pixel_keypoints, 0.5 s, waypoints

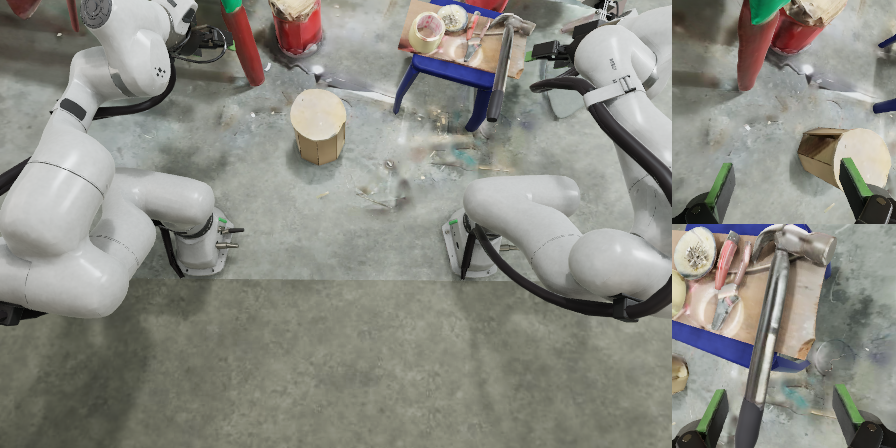R 518 -413 996, -33 -20 92, 94 5 34, 91. L -292 -428 964, 30 -21 93, 95 -2 -31, 91. Camera 1231, 1 -22 -98

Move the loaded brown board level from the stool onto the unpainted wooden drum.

R753242536692245511716263532 L391213525443221504408239523
